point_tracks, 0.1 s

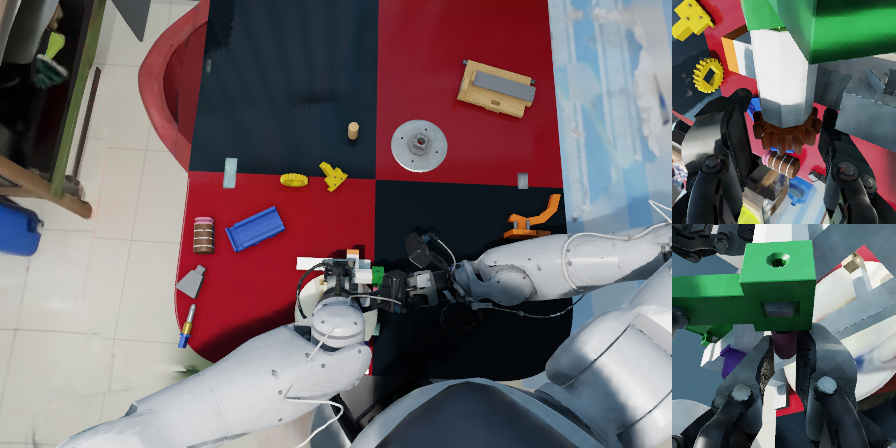R 85 144 859, -98 18 13, 2 -48 88, 13. L 3 101 839, 1 -30 96, -3 95 30, 41. Camera 994, 0 -22 -97
0: (438.5, 285.9, 0.844)
1: (378.9, 301.0, 0.844)
2: (377.9, 290.5, 0.874)
10: (337.1, 304.4, 0.725)
11: (337.0, 289.5, 0.848)
12: (337.9, 260.7, 0.830)

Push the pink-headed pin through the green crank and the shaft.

0: (438.3, 283.2, 0.841)
1: (378.5, 297.2, 0.850)
2: (377.9, 290.8, 0.867)
10: (337.0, 304.4, 0.725)
11: (337.3, 280.1, 0.842)
12: (337.6, 270.4, 0.836)
